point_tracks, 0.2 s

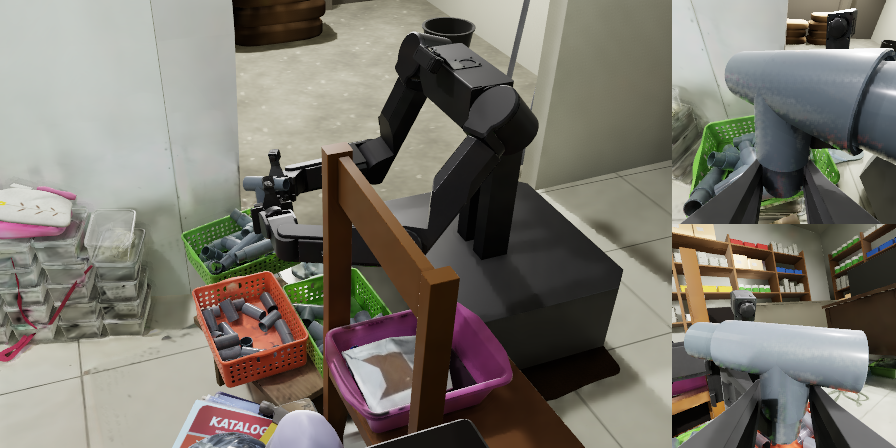R -179 -75 1884, -27 18 -94, -96 2 28, 36. L -177 -41 1875, -30 -29 91, 95 -20 24, 29. Camera 1279, 0 -83 -56
0: (281.4, 188.0, 1.998)
1: (275.6, 194.2, 1.877)
2: (254.9, 194.9, 1.892)
10: (276.4, 221.5, 1.766)
11: (275.1, 205.9, 1.881)
12: (256.3, 209.8, 1.869)

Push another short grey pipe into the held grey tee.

0: (283.1, 191.5, 2.003)
1: (270.8, 199.6, 1.888)
2: (263.3, 199.9, 1.894)
10: (276.2, 220.8, 1.766)
11: (269.5, 206.1, 1.877)
12: (261.7, 207.7, 1.872)
